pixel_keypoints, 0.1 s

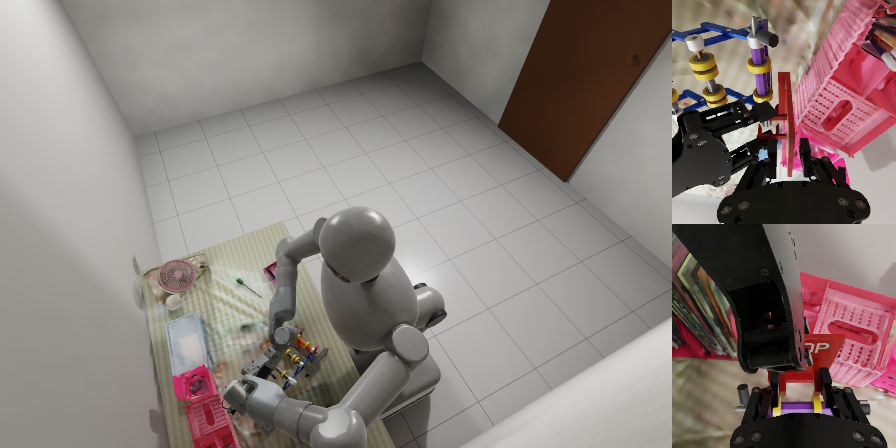R -309 606 1290, -54 84 -3, -78 -49 38, 37. L -324 604 1248, -21 46 86, -62 62 -48, 21. Camera 1615, 0 -61 -79

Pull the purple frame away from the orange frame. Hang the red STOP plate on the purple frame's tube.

R431713500414760506411754495 L405763504402771505409759501
